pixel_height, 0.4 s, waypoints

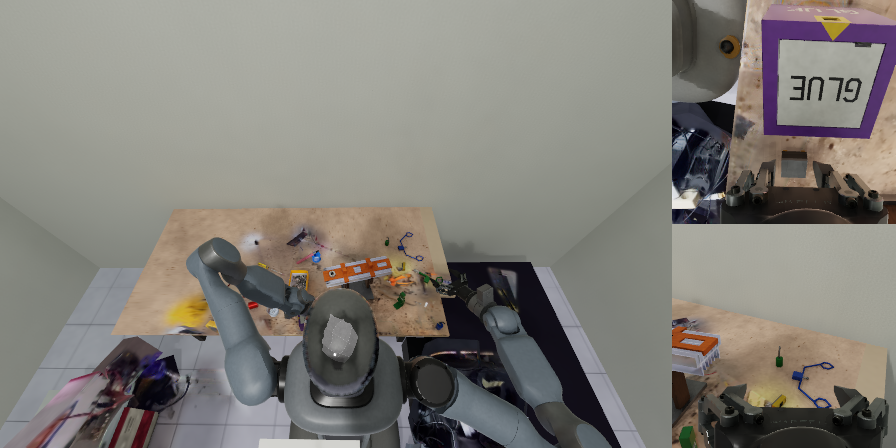R 397 1030 546, -38 43 82, 91 0 42, 93. L -48 1235 441, 48 87 10, -19 -1 98, 41. Camera 1254, -2 78 62, 100 3 0

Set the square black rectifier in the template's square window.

R439274224500500500501 L334318017499500499459
